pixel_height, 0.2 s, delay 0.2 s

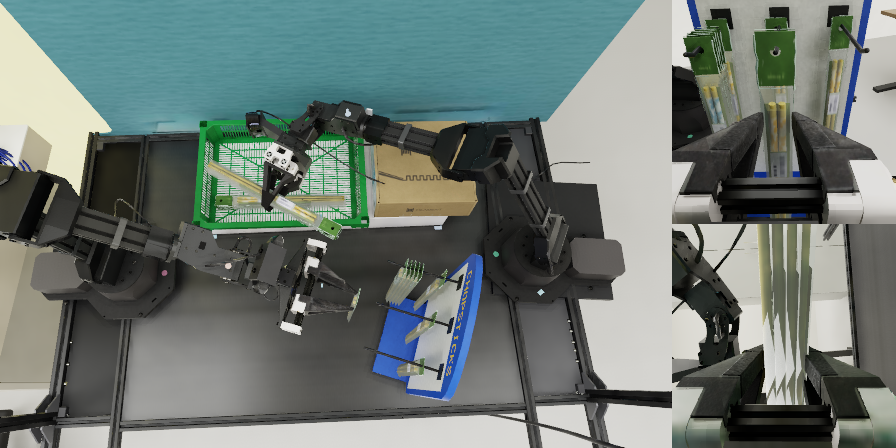R -130 802 320, -48 13 -87, 7 99 11, 21. L 22 742 126, 96 4 -28, -28 2 -96, 21. Camera 1032, 0 95 33, 100 0 0

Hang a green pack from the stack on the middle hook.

R267203231500500501497 L358303283499501498479
